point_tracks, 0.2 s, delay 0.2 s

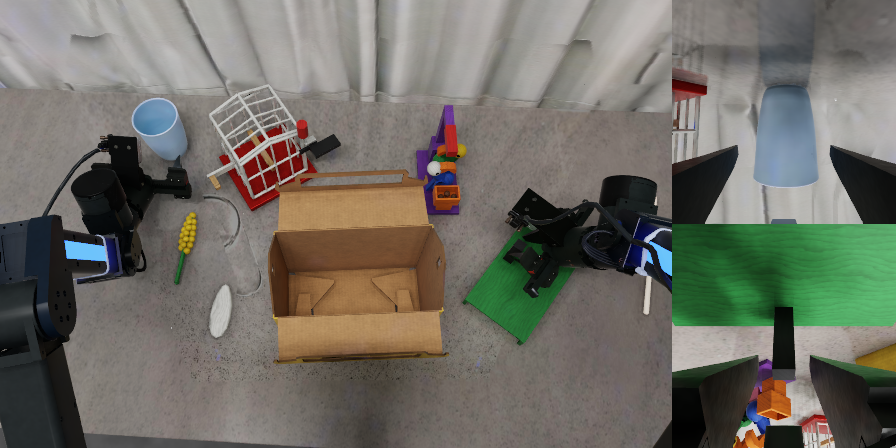R 297 38 834, -37 4 93, -64 72 -29, 38. L -317 -111 922, 8 -67 73, -100 -7 5, 83. Camera 873, -2 -39 -92
0: (584.9, 248.1, 0.723)
1: (533.1, 235.0, 0.843)
2: (513.7, 261.5, 0.826)
10: (129.4, 204.9, 0.833)
11: (126.0, 158.7, 0.924)
12: (183.6, 162.2, 0.919)

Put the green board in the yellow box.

0: (584.4, 247.2, 0.723)
1: (526.4, 242.8, 0.837)
2: (519.7, 252.0, 0.831)
10: (129.3, 204.8, 0.833)
11: (125.8, 158.6, 0.924)
12: (183.8, 162.2, 0.919)
